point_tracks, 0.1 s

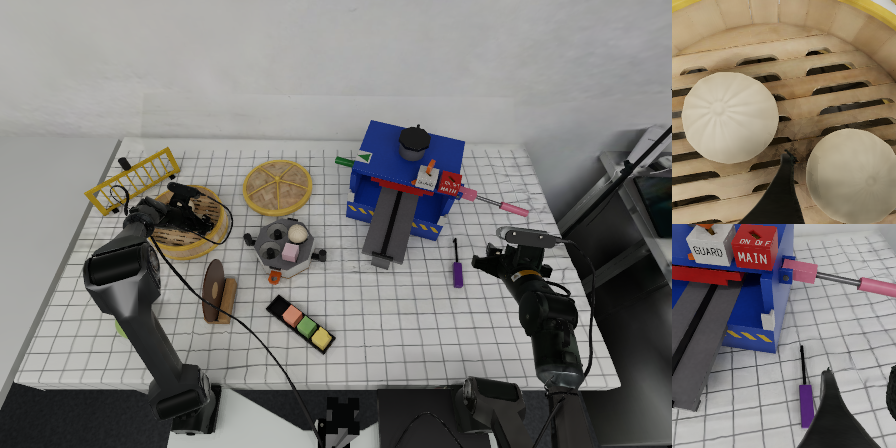R 340 54 752, 9 -36 93, 99 12 -5, 32. L -389 -5 1025, 14 8 99, 95 28 -16, 67. Camera 910, 2 -55 -84
0: (521.9, 278.8, 0.640)
1: (486.8, 248.5, 0.753)
2: (512.2, 251.7, 0.751)
10: (174.4, 218.1, 0.906)
11: (212.6, 226.5, 1.018)
12: (185.7, 217.9, 1.032)

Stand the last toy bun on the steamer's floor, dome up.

0: (521.7, 278.8, 0.641)
1: (486.7, 248.5, 0.753)
2: (512.2, 251.7, 0.751)
10: (173.7, 217.6, 0.903)
11: (212.5, 226.2, 1.014)
12: (184.9, 217.4, 1.028)
